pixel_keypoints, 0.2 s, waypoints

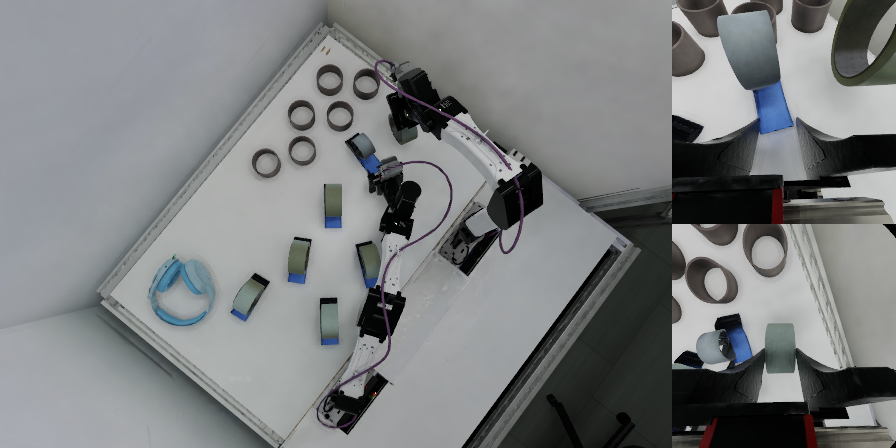R 193 -310 1065, -21 -41 89, 91 -42 2, 48. L 129 -175 1173, -37 -84 40, 92 -39 2, 56. Camera 1184, 1 -7 -100

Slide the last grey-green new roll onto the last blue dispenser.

R571343498546346501561332501 L557463500548412500534422500
